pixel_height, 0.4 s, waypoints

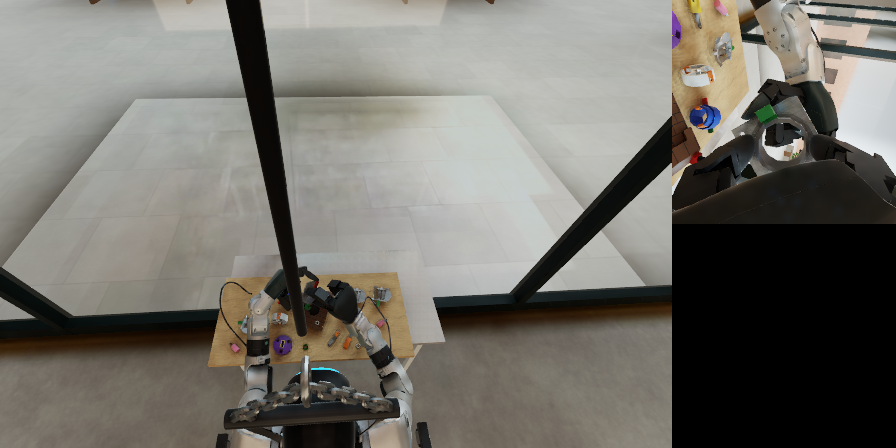R -54 761 398, -92 24 30, -27 -96 -5, 49, tips -28 49 126, -29 106 125, -58 39 53. L -62 773 419, 92 34 -17, 36 -66 66, 71, tips 18 37 127, 19 116 127, 46 35 50. Camera 1056, 1 75 66, 100 -1 0

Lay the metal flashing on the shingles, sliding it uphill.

R312297294500501500451 L310292282500500500516t501495499i501503500
